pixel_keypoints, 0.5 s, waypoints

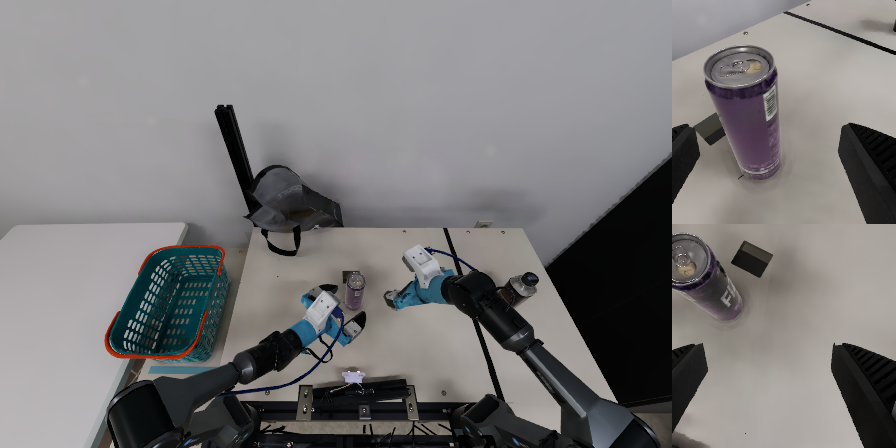R 181 165 722, -26 18 95, 88 -37 31, 85. L 32 219 770, 65 -24 72, 70 56 -44, 92. Camera 1014, 0 -64 -77

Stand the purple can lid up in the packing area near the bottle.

R574598513532614498563580514 L467660430515655443483608453
